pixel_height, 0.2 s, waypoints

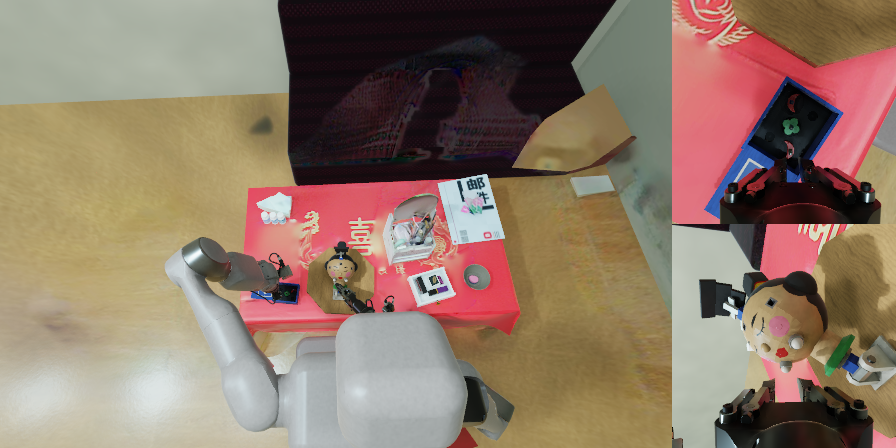R -19 1335 334, -60 39 69, 23 92 -33, 24. L -265 1425 320, 0 100 1, 46 0 -89, 13. Camera 1491, -2 91 41, 100 2 0

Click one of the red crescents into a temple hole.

R337285157499501500499 L278294065500501500499
